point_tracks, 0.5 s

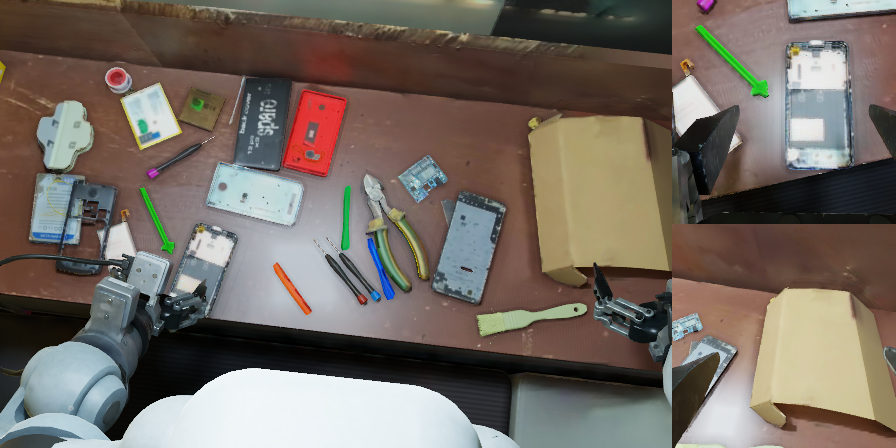R 354 39 1078, -12 -67 73, 99 -15 2, 101. L -211 64 1199, 18 -36 92, 95 32 -7, 82. Camera 1265, 0 -19 -98
0: (676.9, 334.4, 0.990)
1: (586.2, 264.9, 1.076)
2: (687.4, 249.2, 1.079)
10: (139.9, 313.5, 1.089)
11: (211.1, 285.0, 1.195)
12: (138.5, 260.1, 1.202)

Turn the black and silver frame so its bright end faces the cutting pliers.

10: (152.1, 317.6, 1.100)
11: (220.1, 292.2, 1.209)
12: (149.5, 267.8, 1.216)
